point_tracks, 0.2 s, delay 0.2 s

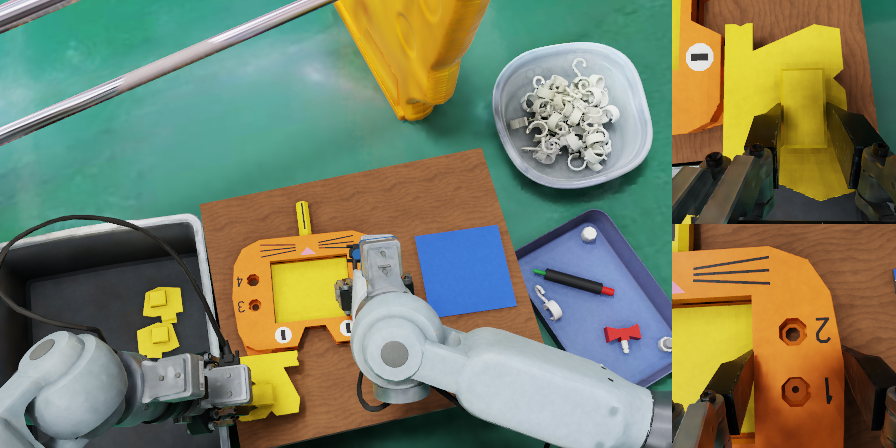R 47 77 1065, -5 -13 99, 99 -10 4, 55. L -109 218 974, 47 22 86, 12 94 -31, 28. Camera 1193, 0 -35 -94
0: (378.6, 299.1, 0.946)
1: (342.8, 282.3, 1.063)
2: (396.5, 276.9, 1.066)
10: (190.5, 392.8, 0.871)
11: (251.7, 415.1, 0.967)
12: (248.3, 377.0, 0.982)

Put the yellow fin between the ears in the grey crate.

0: (379.5, 296.9, 0.930)
1: (347.4, 279.6, 1.048)
2: (391.0, 274.7, 1.050)
10: (85.3, 395.6, 0.871)
11: (151.5, 413.1, 0.972)
12: (149.2, 386.6, 0.983)
